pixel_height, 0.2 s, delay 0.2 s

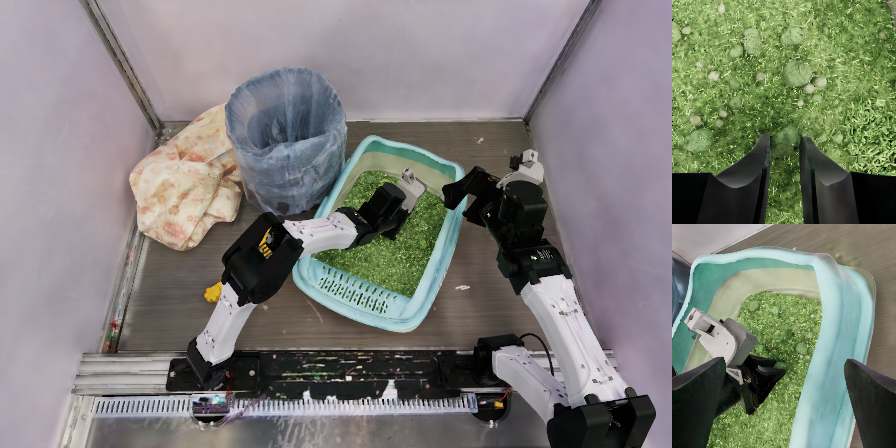R 273 728 477, -10 36 93, 89 44 -8, 87. L 155 932 525, 55 63 55, 70 1 -71, 19. Camera 978, 0 87 49, 100 0 0

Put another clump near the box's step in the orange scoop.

R466194249500500500500 L361209188524503479493
